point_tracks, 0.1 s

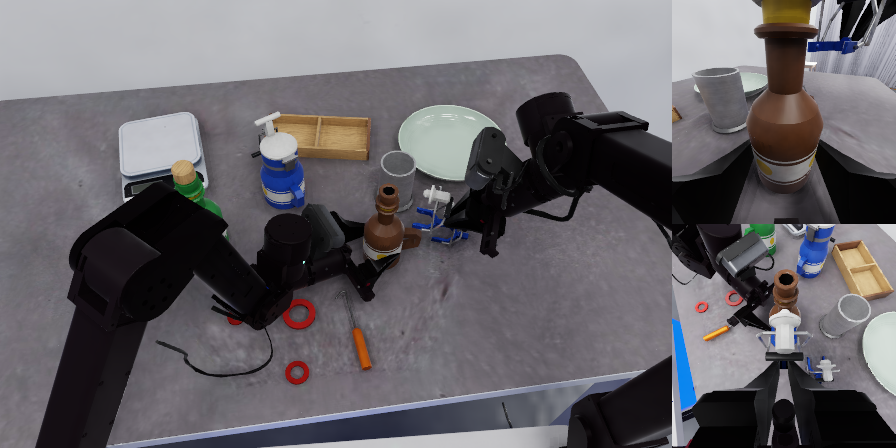R 164 -6 733, -59 33 74, 29 -76 58, 10. L 73 31 830, 86 -24 45, 48 69 -54, 62. Camera 717, 0 -60 -80
0: (525.4, 187.5, 0.644)
1: (450.6, 228.2, 0.724)
2: (454.2, 212.1, 0.741)
10: (315.9, 264.4, 0.775)
11: (395.5, 262.3, 0.808)
12: (368.4, 225.7, 0.852)

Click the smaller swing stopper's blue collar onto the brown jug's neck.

0: (514.3, 178.8, 0.643)
1: (438.8, 216.4, 0.723)
2: (441.1, 205.6, 0.735)
10: (315.9, 264.4, 0.775)
11: (388.4, 252.7, 0.819)
12: (375.0, 234.6, 0.841)
